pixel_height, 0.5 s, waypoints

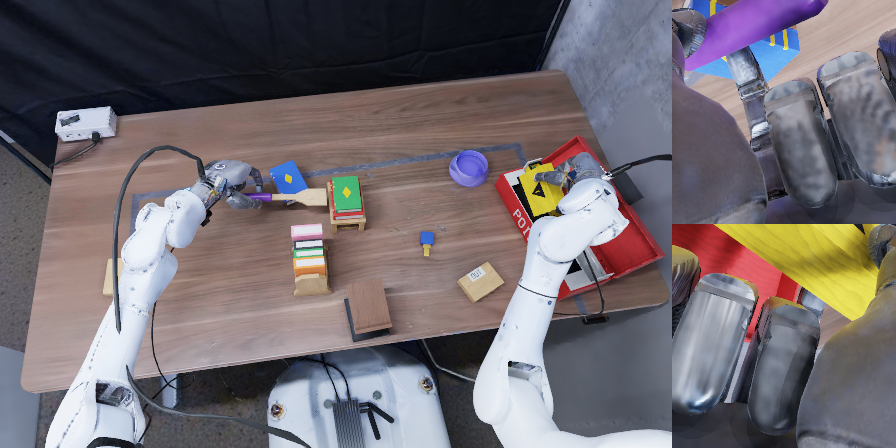R 458 850 527, -29 91 31, -92 -17 -35, 28, tips -52 -146 239, -49 -184 239, -25 -147 137, -3 -149 134, 15 -155 126. L -179 930 522, 22 98 2, -14 1 99, 14, tips -67 155 224, -70 181 226, -35 153 129, -16 156 127, 5 164 120. Camera 1038, 0 90 44, 100 0 0

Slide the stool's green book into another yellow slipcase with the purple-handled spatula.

R476156160497486565472t500500500i500500500 L259197108500500500486t500499500i500499500
